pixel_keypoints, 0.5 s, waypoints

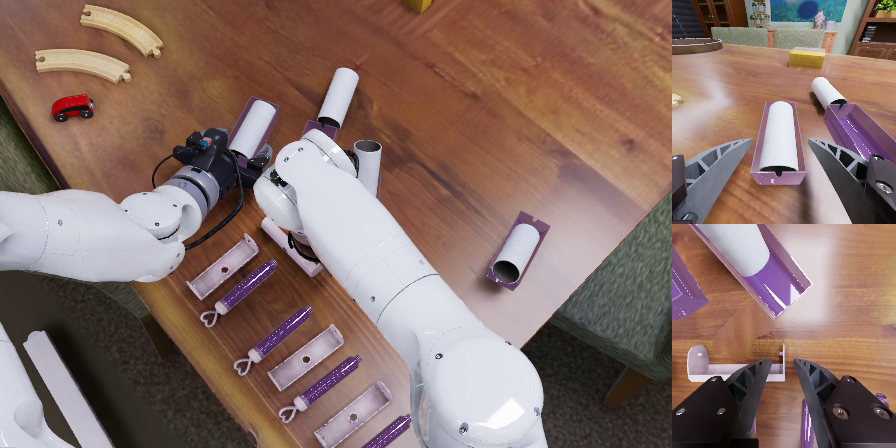R -19 50 1083, 6 34 94, 69 67 -28, 24. L -149 -134 1162, 34 -53 78, 92 35 -16, 67. Camera 1055, 0 -40 -92

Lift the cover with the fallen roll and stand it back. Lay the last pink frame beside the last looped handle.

R480513510484545505493559511 L376433511427389512392370508
